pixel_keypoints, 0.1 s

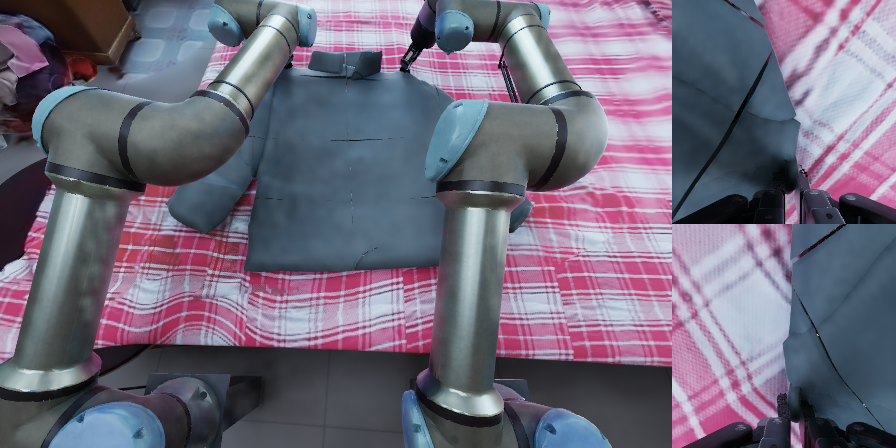R 211 -479 924, -19 21 96, -57 77 -28, 9. L -149 -489 918, 18 21 96, -57 -77 27, 10. Camera 695, 1 -39 -92

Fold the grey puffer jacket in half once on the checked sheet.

R588218497571263496567269499 L436214502450258501453265504
